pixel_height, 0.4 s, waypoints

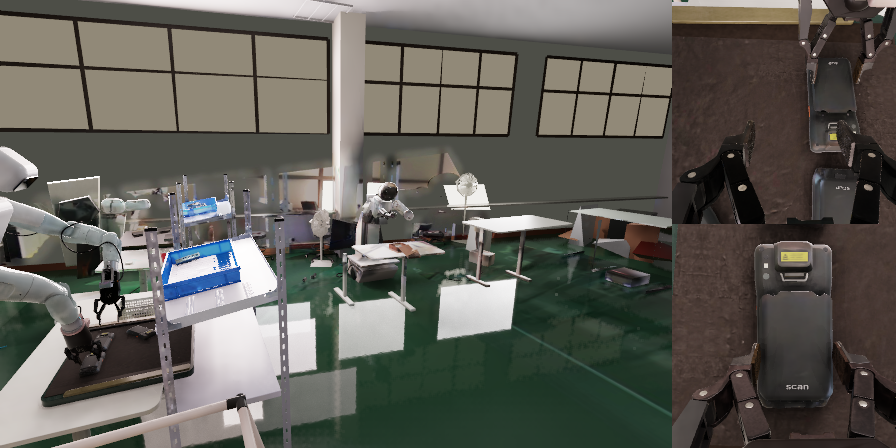R -1035 869 1284, -17 89 41, 90 -3 43, 59. L -1019 758 1410, 29 72 -63, -91 0 -42, 64. Camera 938, 0 21 98, 100 0 0

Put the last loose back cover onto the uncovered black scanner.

R090363058500500500489 L109322180500500500501
